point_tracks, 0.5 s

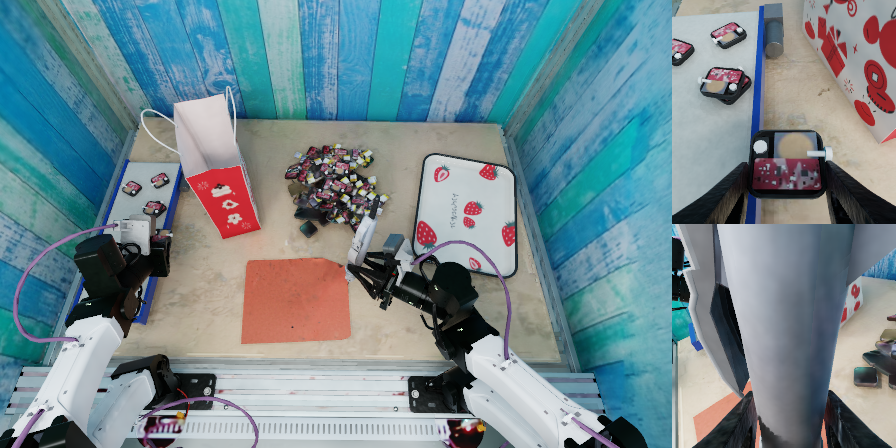R 41 75 696, -87 -39 31, 49 -63 60, 32. L -395 38 799, 0 -47 88, 100 5 3, 40. Camera 839, 2 -47 -88
0: (415.2, 290.0, 0.659)
1: (350.9, 272.1, 0.680)
2: (363.3, 253.4, 0.711)
10: (131.7, 272.6, 0.693)
11: (172.3, 241.7, 0.800)
12: (144.8, 240.4, 0.798)

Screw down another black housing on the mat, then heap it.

0: (415.2, 290.1, 0.659)
1: (354.9, 266.2, 0.690)
2: (359.6, 259.0, 0.702)
10: (157.4, 287.2, 0.683)
11: (200.1, 250.9, 0.781)
12: (174.0, 246.0, 0.783)
